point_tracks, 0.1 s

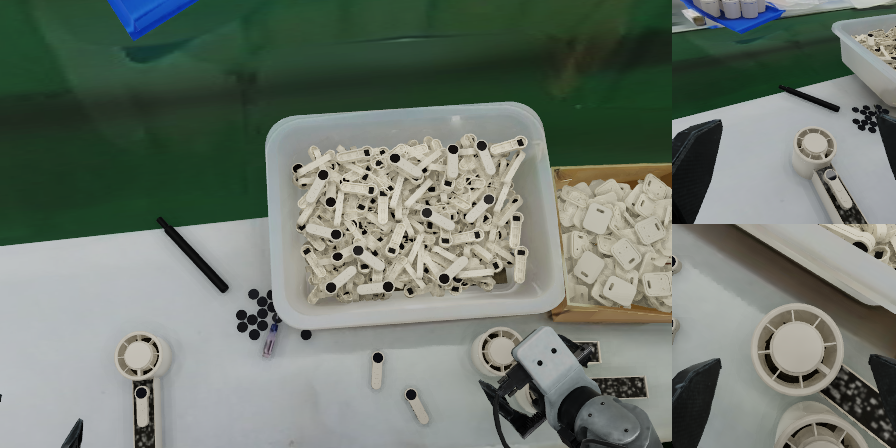R 207 161 780, -39 -27 88, 78 -60 16, 82. L -295 190 653, 28 -83 49, 96 26 -9, 82. Camera 867, 0 -26 -97
0: (586.4, 414.1, 0.674)
1: (480.1, 389.2, 0.772)
2: (544.6, 333.8, 0.789)
10: (-32.0, 547.8, 0.594)
11: (83.2, 432.8, 0.648)
12: (-12.5, 402.4, 0.658)

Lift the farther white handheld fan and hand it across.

0: (575.3, 407.0, 0.690)
1: (473.0, 383.4, 0.788)
2: (536.5, 329.6, 0.805)
